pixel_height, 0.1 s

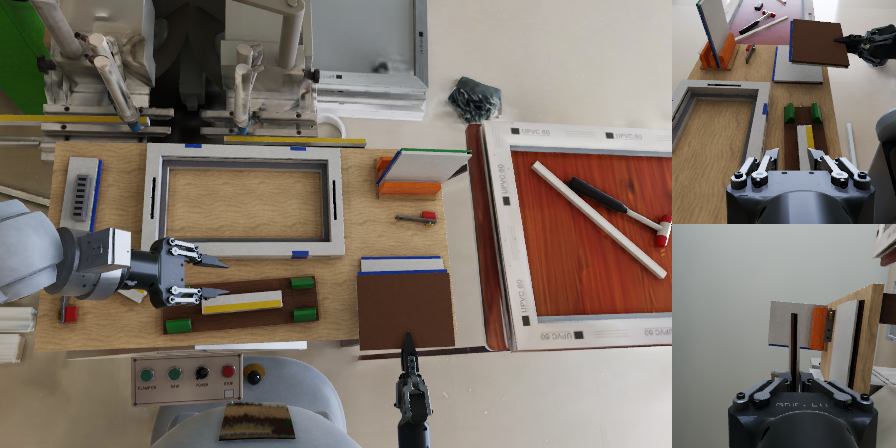R 242 790 45, -5 -8 100, 8 99 8, 10. L -46 766 128, 70 71 6, 9 -1 -100, 36. Camera 1068, 15 95 27, 99 -16 0

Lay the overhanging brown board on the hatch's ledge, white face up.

R406329309509491492490 L215268313501500486496
